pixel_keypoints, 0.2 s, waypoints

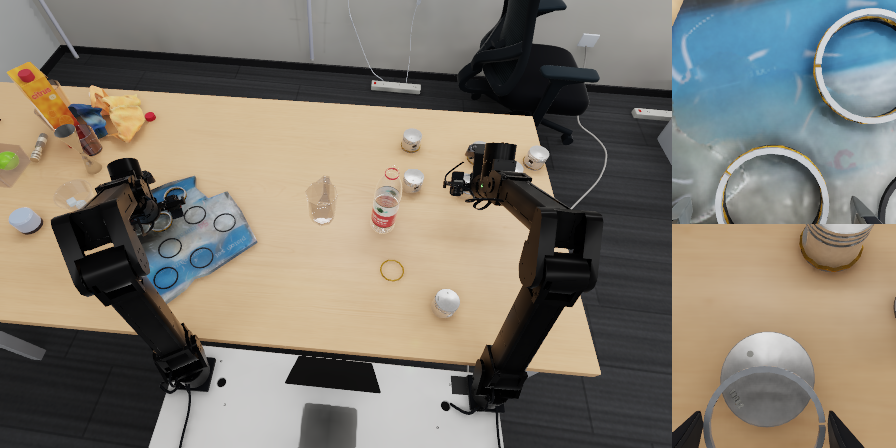R 352 -102 1014, 5 -14 99, 100 7 -4, 57. L -457 -12 991, -18 16 97, 92 -33 22, 72. Camera 867, 1 -54 -84

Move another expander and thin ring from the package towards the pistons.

R649444504621438503646440504 L310481506344485506304504504
